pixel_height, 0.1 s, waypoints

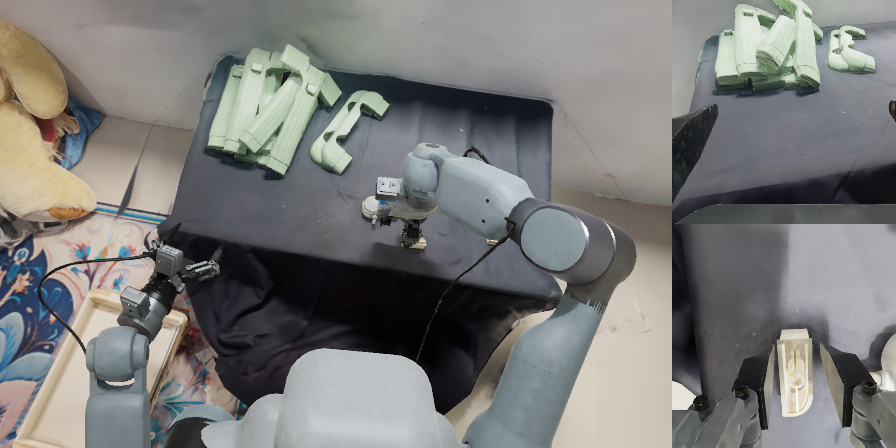R 185 1145 498, 0 100 -4, 10 4 99, 32. L -260 1006 453, 35 24 91, 93 1 -36, 101. Camera 1168, 1 91 42, 100 -2 0

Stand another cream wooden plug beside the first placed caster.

R407238032500499500501
